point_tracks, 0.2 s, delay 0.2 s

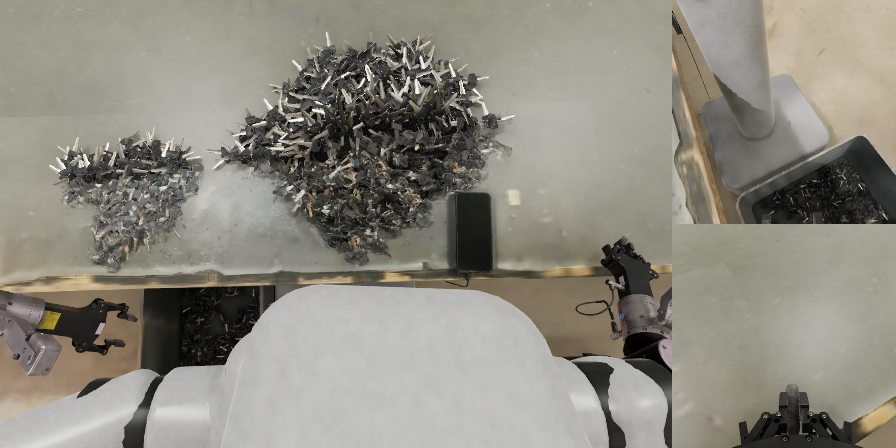R 551 46 732, 34 -66 67, 91 42 -5, 10. L -396 195 705, 58 36 73, -39 91 -14, 42. Camera 788, 0 -15 -99
0: (636.1, 297.3, 0.651)
1: (616.8, 244.6, 0.733)
2: (631.8, 251.3, 0.731)
10: (47.6, 318.2, 0.617)
11: (113.2, 346.0, 0.701)
12: (129.0, 314.1, 0.709)

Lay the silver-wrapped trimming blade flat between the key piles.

0: (603.4, 296.9, 0.648)
1: (573.8, 238.4, 0.720)
2: (584.4, 238.8, 0.720)
10: (47.6, 318.4, 0.617)
11: (113.3, 346.2, 0.701)
12: (129.0, 314.2, 0.709)
